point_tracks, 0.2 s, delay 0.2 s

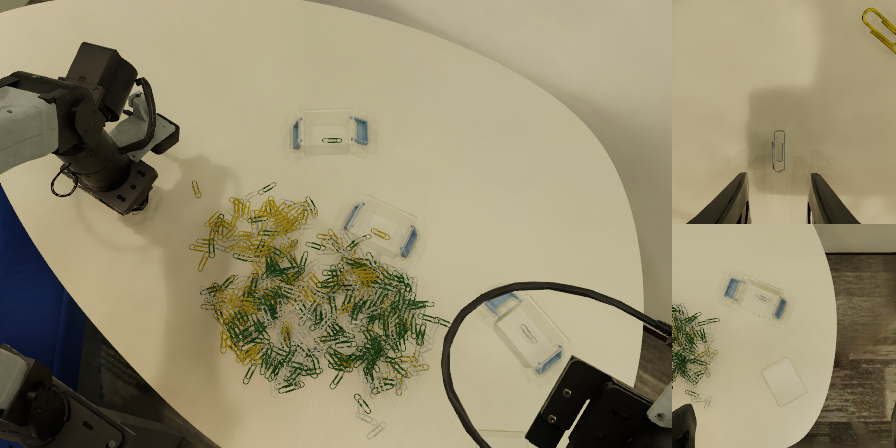R 221 151 468, 24 -2 97, 86 47 -20, 98. L -274 -38 832, 2 31 95, 84 51 -19, 29. Camera 799, 0 -37 -93
0: (677.7, 495.3, 0.351)
1: (556.9, 383.7, 0.479)
2: (707.2, 467.1, 0.456)
10: (96.8, 159.2, 0.718)
11: (145.9, 205.3, 0.828)
12: (117.2, 186.7, 0.837)

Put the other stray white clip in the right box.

0: (677.6, 495.4, 0.351)
1: (556.7, 383.7, 0.479)
2: (707.1, 467.1, 0.456)
10: (96.4, 161.6, 0.720)
11: (145.5, 206.3, 0.830)
12: (116.3, 187.8, 0.839)
